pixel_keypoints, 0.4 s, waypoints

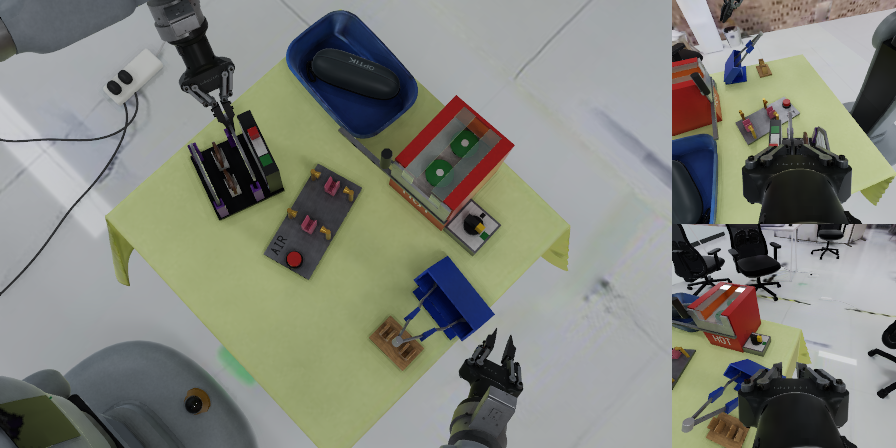R 260 175 1249, 33 -51 80, 90 43 -9, 22. L -176 -160 1337, 30 76 58, -90 42 -8, 5. Camera 1448, 0 -22 -98

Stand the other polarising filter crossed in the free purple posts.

R652743500652657500678677500 L370272513391368512402361512
